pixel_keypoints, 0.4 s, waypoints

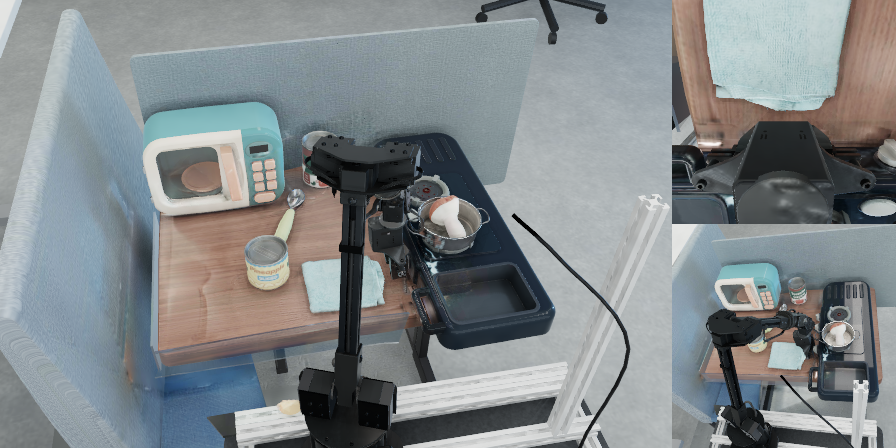R 92 63 1024, 8 72 69, -20 -66 72, 26. Camera 763, 0 -74 -67

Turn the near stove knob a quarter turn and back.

R555472503561570504554543501
